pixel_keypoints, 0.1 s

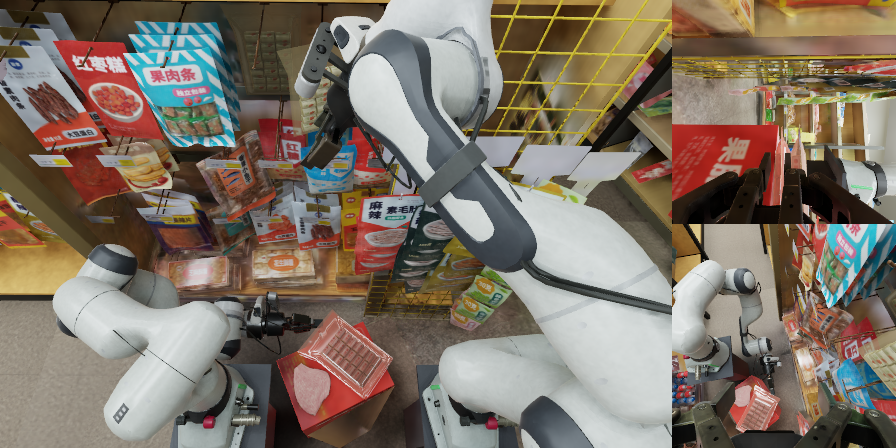R -41 -135 694, -50 35 79, 21 -84 50, 88. L -54 323 1315, 100 0 2, 1 -52 -86, 18. Camera 1682, 1 -51 -86

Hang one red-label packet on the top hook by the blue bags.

R513322500469419500484350500 L448649499484646502485650496
